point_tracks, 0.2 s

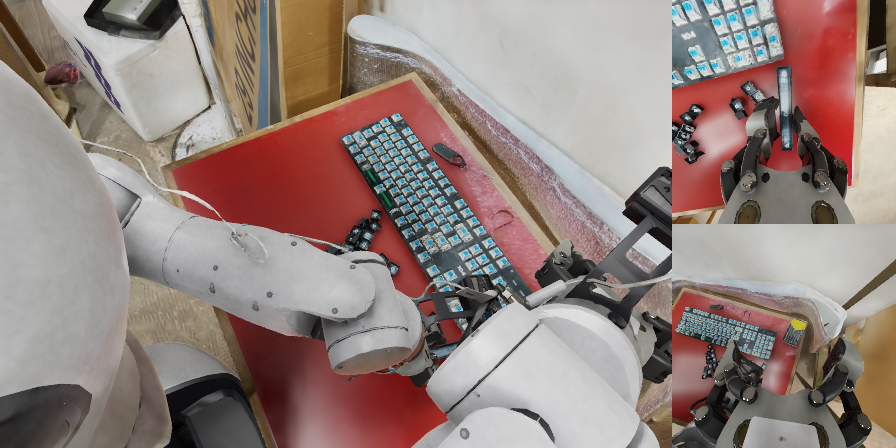R 265 62 457, 63 -18 75, 65 65 -39, 121. L 124 179 672, 41 38 83, 23 84 -50, 17. Camera 713, 0 -51 -86
0: (589.9, 336.5, 0.367)
1: (559.1, 240.7, 0.485)
2: (693.1, 348.0, 0.430)
10: (400.3, 339.4, 0.572)
11: (431.5, 369.7, 0.662)
12: (422.8, 343.0, 0.681)

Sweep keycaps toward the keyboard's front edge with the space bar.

0: (590.6, 338.2, 0.367)
1: (559.8, 243.1, 0.485)
2: (694.9, 349.9, 0.429)
10: (407.5, 349.5, 0.570)
11: (435.3, 372.7, 0.664)
12: (431.0, 358.1, 0.674)
